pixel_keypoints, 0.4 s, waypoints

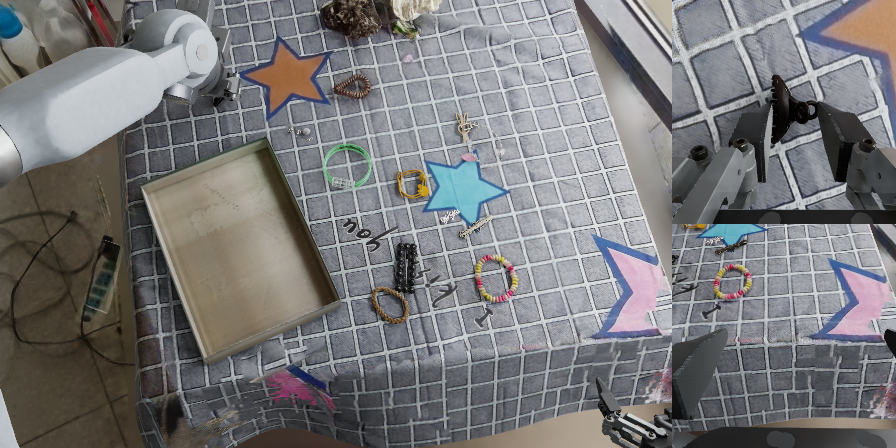R 366 184 813, -10 -53 84, 99 -9 6, 98. L -183 -213 1096, 5 -1 100, 98 17 -5, 32. Camera 972, 0 -36 -93

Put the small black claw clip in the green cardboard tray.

L369283401399310412386306412
